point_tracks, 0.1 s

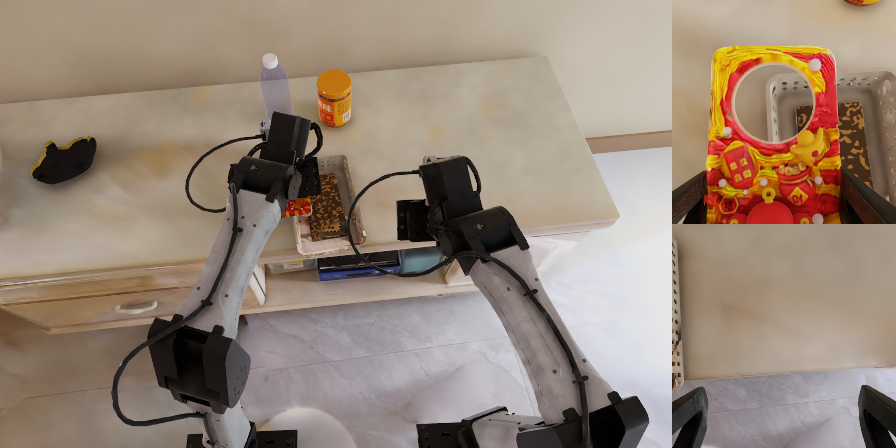R 167 -17 773, -1 -14 99, 100 -5 0, 85. L -91 -87 824, -4 -13 99, 99 -12 3, 73. Camera 956, -2 -46 -89
0: (446.5, 223.8, 0.654)
1: (399.6, 215.8, 0.773)
2: (458.5, 213.0, 0.773)
10: (283.0, 180.7, 0.705)
11: (312.2, 175.6, 0.825)
12: (263.9, 181.3, 0.823)

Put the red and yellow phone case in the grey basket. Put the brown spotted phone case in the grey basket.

0: (490.9, 238.7, 0.631)
1: (435.2, 229.7, 0.750)
2: (496.0, 226.3, 0.751)
10: (313.8, 182.1, 0.735)
11: (332.4, 177.9, 0.856)
12: (291.6, 184.6, 0.851)
